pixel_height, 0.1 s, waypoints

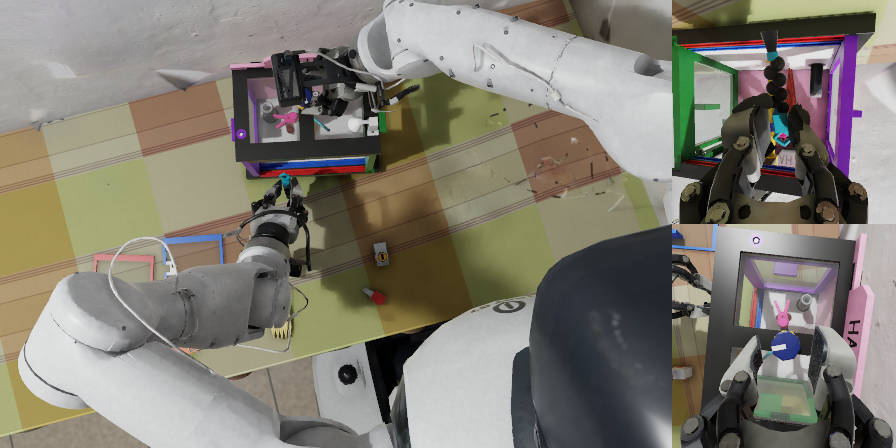R -55 955 281, -64 76 -12, -18 0 98, 44. L -95 1081 154, 13 64 76, -99 3 14, 13. Camera 1185, -1 100 8, 100 1 0

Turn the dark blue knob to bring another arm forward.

R305097230500500500456 L295180105522503500487
